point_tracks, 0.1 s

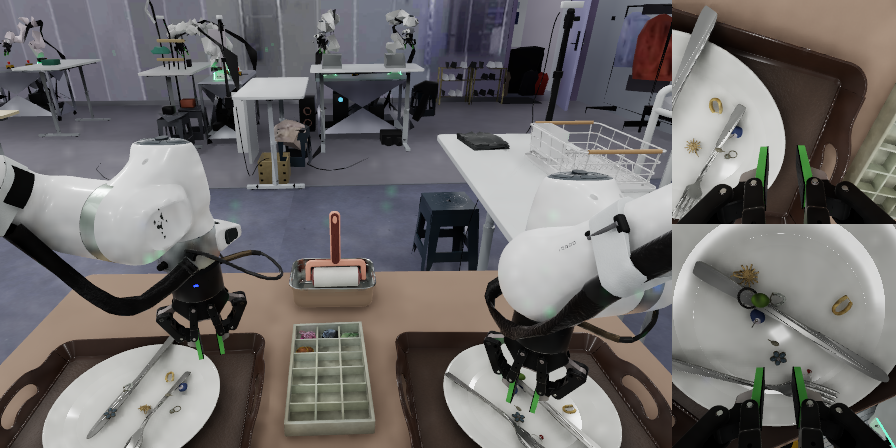R 279 258 643, 0 90 44, 82 25 -52, 29. L -205 200 706, 2 89 45, 95 -16 26, 29. Camera 572, -1 -90 -44
0: (539.4, 333.4, 0.591)
1: (506.3, 389.5, 0.656)
2: (540.7, 404.5, 0.631)
10: (198.1, 286.0, 0.651)
11: (225.8, 343.0, 0.712)
12: (195.1, 350.1, 0.699)

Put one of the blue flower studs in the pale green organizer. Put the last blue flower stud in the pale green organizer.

0: (539.4, 333.4, 0.591)
1: (506.4, 389.5, 0.656)
2: (540.8, 404.6, 0.631)
10: (151.2, 298.8, 0.623)
11: (184.9, 355.2, 0.688)
12: (152.4, 365.3, 0.671)
